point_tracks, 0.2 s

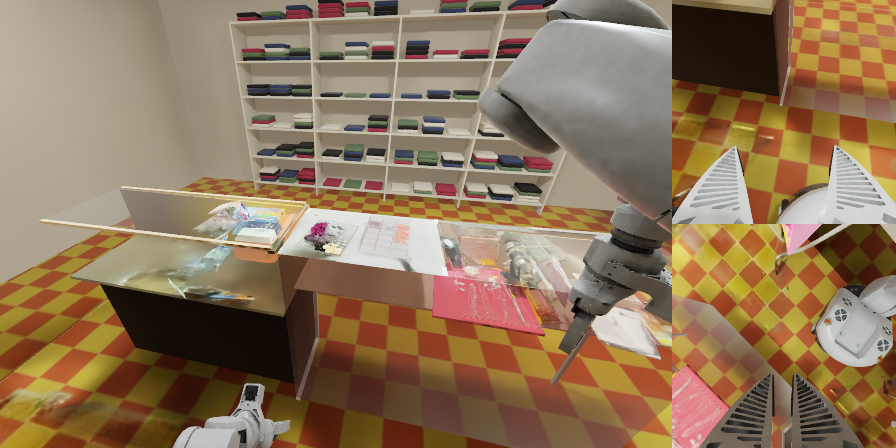R 476 241 551, 0 87 49, -82 28 -49, 24. L -198 559 756, 0 52 85, 100 1 -1, 119. Base. Head 0 30. Camera 610, 0 -87 -49
0: (597.8, 299.3, 0.492)
1: (574.2, 337.6, 0.562)
2: (565.7, 348.2, 0.540)
10: (253.8, 429.7, 0.654)
11: (289.9, 424.8, 0.755)
12: (240.4, 423.6, 0.757)
base: (0.000, 0.000, 0.000)
head: (0.000, 0.524)

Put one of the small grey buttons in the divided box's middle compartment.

0: (597.9, 299.3, 0.492)
1: (574.2, 337.6, 0.561)
2: (565.8, 348.1, 0.540)
10: (253.8, 429.8, 0.654)
11: (289.9, 424.9, 0.755)
12: (240.4, 423.7, 0.757)
base: (0.010, -0.002, 0.013)
